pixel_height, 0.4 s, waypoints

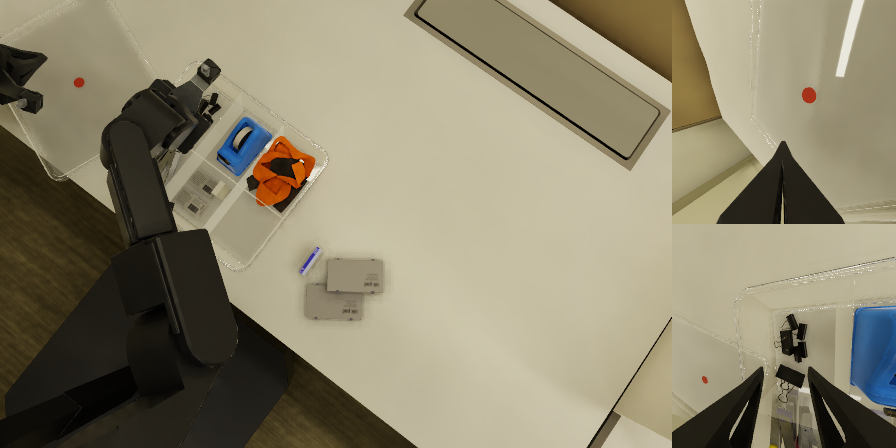R -254 777 284, -4 92 40, 73 30 -61, 49. L -515 779 386, 42 71 56, -43 70 -57, 0. Camera 832, 0 99 12, 100 0 0

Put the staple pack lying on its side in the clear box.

R185113061500500500501 L039058052500500500500
